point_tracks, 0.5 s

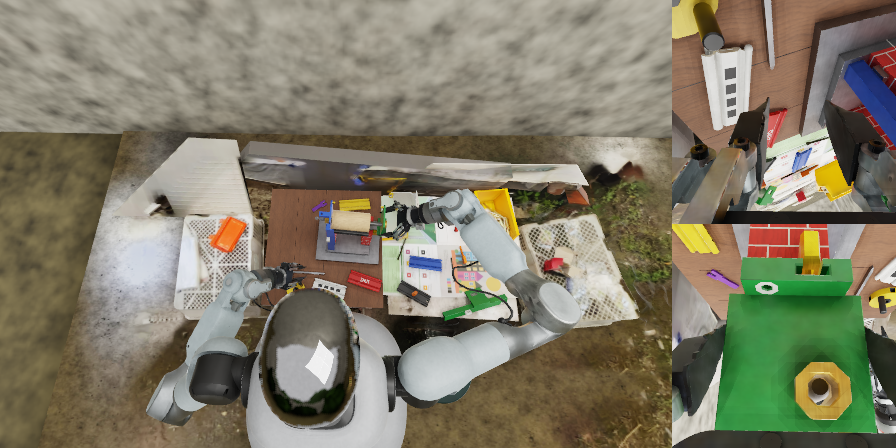R 158 0 1198, -70 18 69, -9 94 -33, 82. L -115 175 1236, 56 -1 83, 8 -99 -7, 34. Camera 1337, 0 -33 -94
0: (409.9, 217.5, 1.115)
1: (381.5, 210.6, 1.215)
2: (380.2, 237.8, 1.181)
10: (281.5, 276.8, 1.137)
11: (304.9, 264.9, 1.234)
12: (303.9, 279.6, 1.238)

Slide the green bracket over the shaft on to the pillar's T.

0: (408.2, 216.3, 1.112)
1: (379.3, 211.2, 1.207)
2: (378.1, 234.6, 1.178)
10: (281.6, 276.8, 1.137)
11: (305.0, 264.7, 1.234)
12: (303.9, 279.7, 1.238)
